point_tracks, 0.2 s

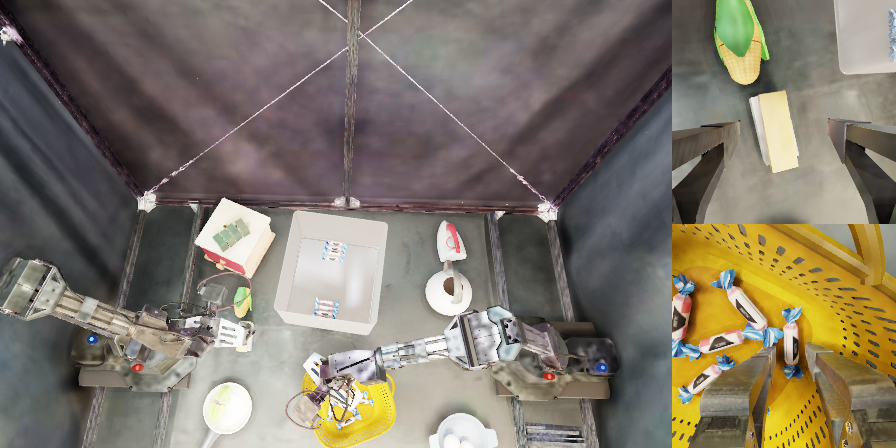R -12 406 1165, -8 51 86, -75 -59 29, 24. L -244 257 1161, 33 6 94, 94 10 -33, 62. Camera 1243, 0 -43 -90
0: (334.7, 377.1, 1.062)
1: (337.8, 394.4, 1.158)
2: (324.6, 382.2, 1.171)
10: (208.5, 336.7, 1.048)
11: (251.6, 331.3, 1.147)
12: (222.6, 325.5, 1.174)

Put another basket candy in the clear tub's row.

0: (334.7, 377.1, 1.062)
1: (334.4, 391.3, 1.162)
2: (327.8, 385.3, 1.168)
